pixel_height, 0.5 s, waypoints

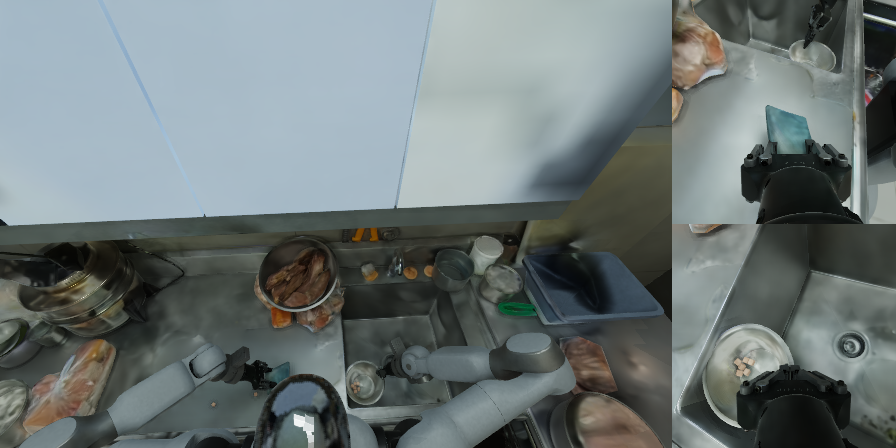R 148 1253 368, -32 93 17, 88 22 43, 2. L -227 1165 319, 58 81 7, 32 -15 -94, 39. Camera 1569, -1 73 68, 100 1 0

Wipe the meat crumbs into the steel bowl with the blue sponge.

R378373316500500500498 L258385404501497500486
